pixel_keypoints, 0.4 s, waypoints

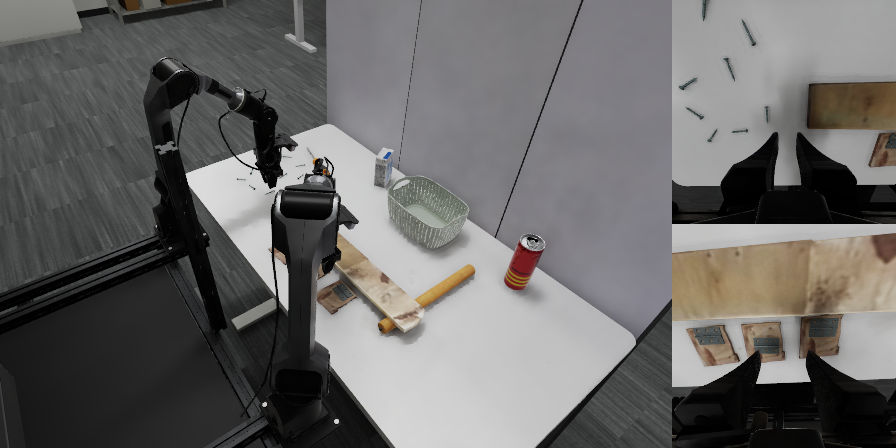R -36 86 1051, -1 73 68, 54 58 -61, 56. L -194 -126 1288, -1 75 67, 57 55 -61, 22. Camera 840, 1 -74 -67

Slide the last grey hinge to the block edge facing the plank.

R474498525468539519481565524 L429381527435436528430428524
